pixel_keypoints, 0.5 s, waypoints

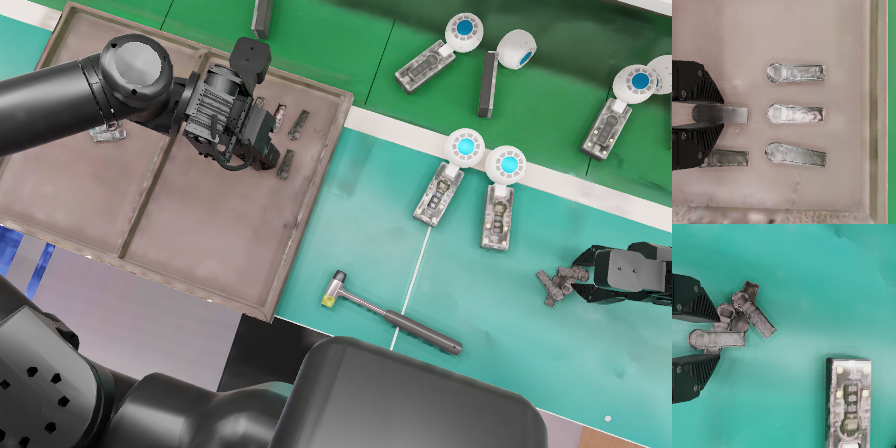R 404 83 838, -20 10 97, 15 -98 13, 31. L -131 -110 872, 1 17 98, 94 33 -7, 18. Camera 862, -1 -18 -98

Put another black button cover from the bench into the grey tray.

R801575502744588504745563500 L411366503438410502409396503
